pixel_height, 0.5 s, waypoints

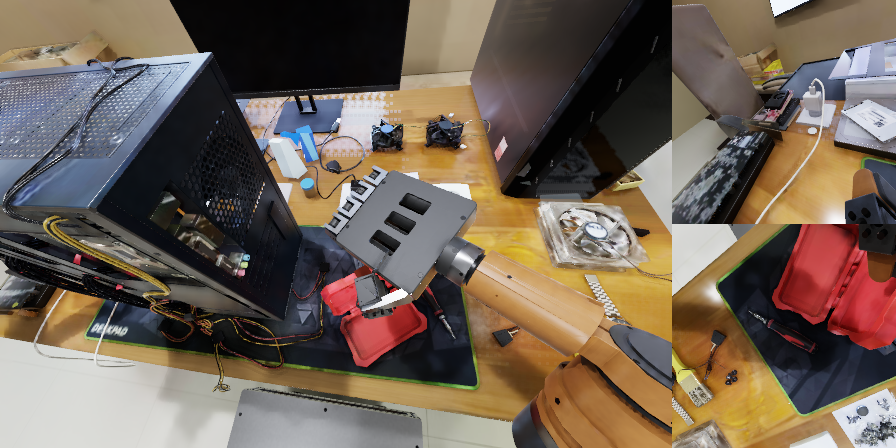R 7 393 160, 3 100 -6, 16 -6 -99, 55, tips -95 -73 149, -106 -128 153, -83 -148 151, -37 -90 42, -19 -109 35. L -562 386 299, -41 70 59, 61 -27 75, 97, tips -95 63 157, -137 165 150, -113 186 147, -37 90 43, -19 109 34. Camera 499, -11 84 53, 99 12 0

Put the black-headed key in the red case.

R396256127503501502506t500501501i496495500m495494500r500500500l500500500 L113217113500500500499t500501499i500500500m500500500r500500500l500500500
